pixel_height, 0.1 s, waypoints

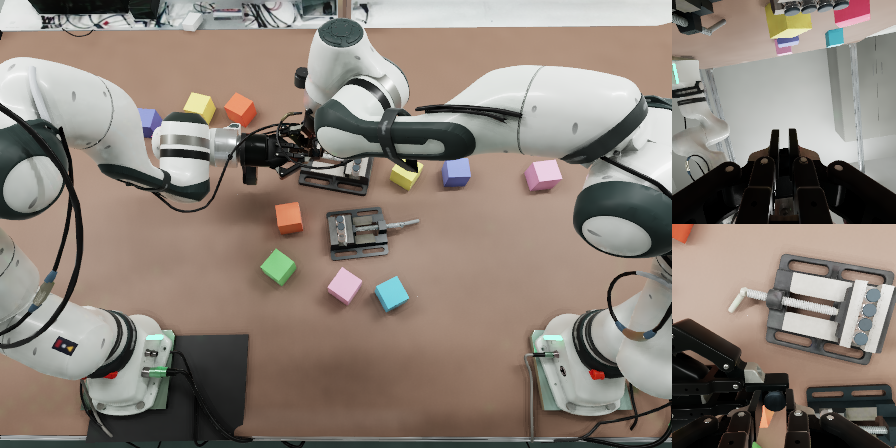R -57 826 498, -17 99 0, 99 17 2, 23. L -60 849 504, 98 17 2, 1 -17 99, 10. Camera 1035, -1 93 36, 100 1 0

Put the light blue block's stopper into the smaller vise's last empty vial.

R316151210500501499493 L315154186500500500499
